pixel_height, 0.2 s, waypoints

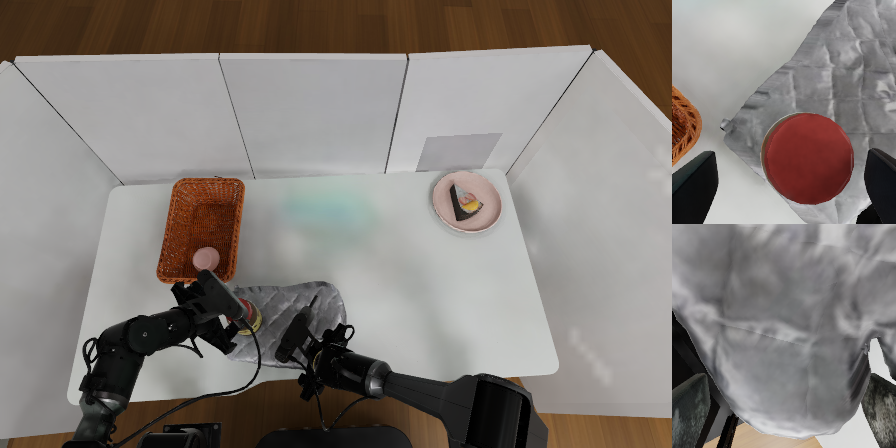R -25 908 87, -12 99 8, 49 -1 87, 77. L -207 773 173, 37 85 37, 70 0 -71, 82. Camera 1006, 1 91 42, 100 -1 0

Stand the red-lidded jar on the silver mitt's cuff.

R323362104500500500500 L207302266493493503501
